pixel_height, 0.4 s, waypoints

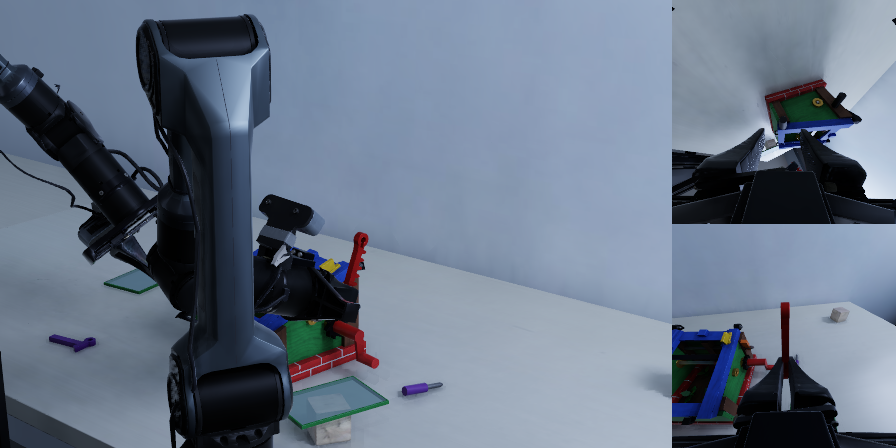R 9 439 1104, 70 36 62, 66 1 -75, 8. L -212 466 1296, 64 74 -21, 68 -42 60, 49. Camera 577, 0 31 95, 100 0 0

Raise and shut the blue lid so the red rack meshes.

R347296140500500498492 L191285080501498499501
